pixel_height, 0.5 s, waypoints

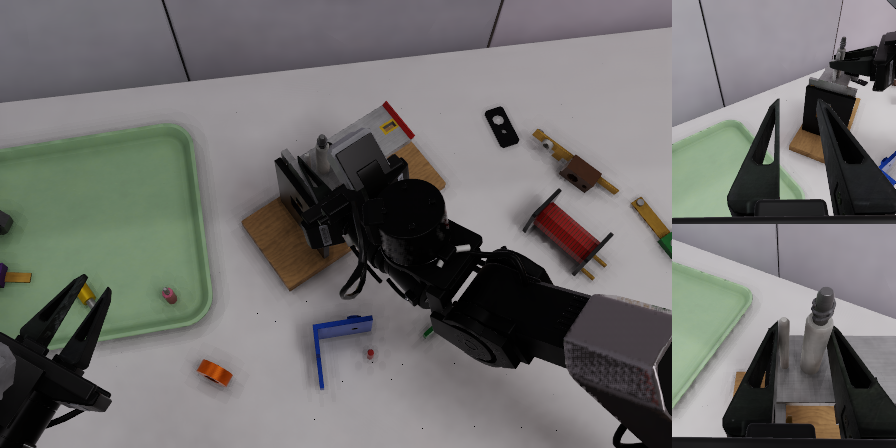R -18 736 352, -56 24 79, 82 0 57, 28. L -209 655 185, 46 0 89, 89 0 -46, 22. Camera 912, 0 93 36, 100 0 0

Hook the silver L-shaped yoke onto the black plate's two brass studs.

R318165169498500497472 L091297257500501500501
